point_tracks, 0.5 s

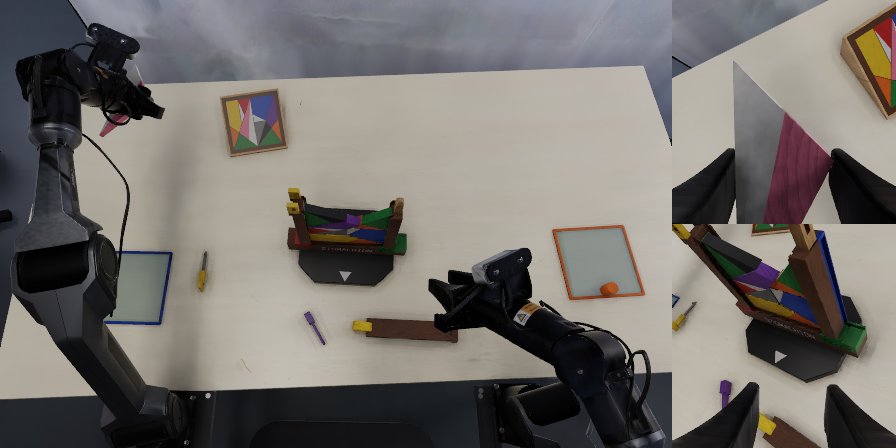R 165 88 698, -55 -27 79, 83 -26 49, 33. L -357 -225 823, 2 -16 99, 91 40 4, 47. Camera 907, -1 -37 -93
0: (514.4, 317.4, 0.603)
1: (433.1, 288.7, 0.685)
2: (458.7, 277.3, 0.711)
10: (97.6, 88.1, 0.704)
11: (151.2, 104.3, 0.824)
12: (115.8, 88.6, 0.821)

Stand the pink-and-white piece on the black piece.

0: (514.4, 317.4, 0.603)
1: (432.7, 288.9, 0.684)
2: (459.0, 277.1, 0.711)
10: (139.3, 103.0, 0.635)
11: (188.7, 109.7, 0.750)
12: (176.0, 108.5, 0.754)
